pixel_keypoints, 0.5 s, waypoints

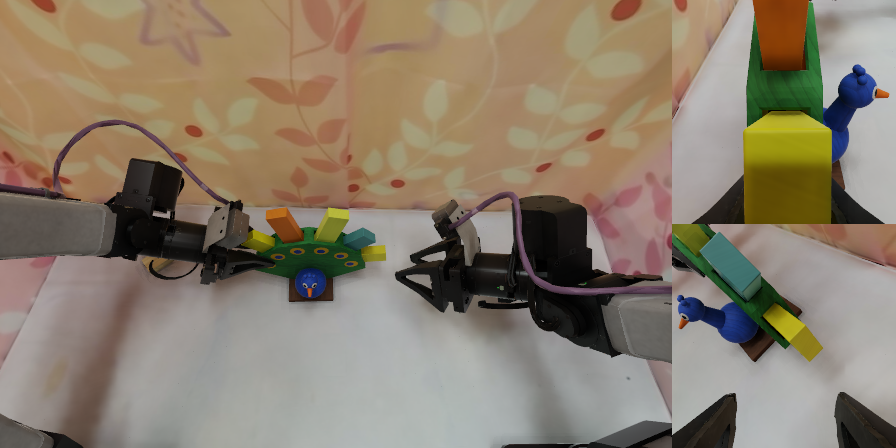R 114 66 517, -81 -1 59, 55 -38 74, 50. L -109 46 540, 91 18 36, 4 86 -51, 27. Camera 574, 0 -52 -86

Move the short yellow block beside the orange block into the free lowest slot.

R644510555563573500557506474 L337533485418588471423527499
